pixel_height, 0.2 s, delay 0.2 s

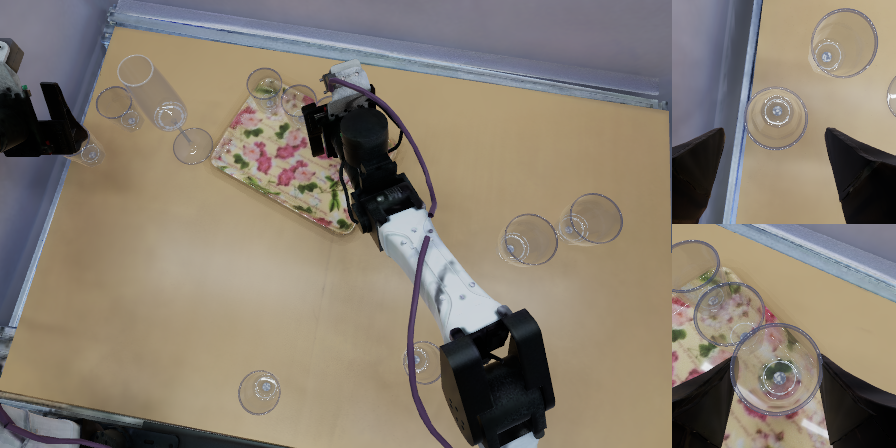R -5 666 359, -32 33 89, 94 0 34, 63. L -455 638 315, 0 73 68, 100 0 0, 82. Camera 757, 0 97 24, 100 0 0

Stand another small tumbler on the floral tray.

R332120071500500501483 L053130119500500500501
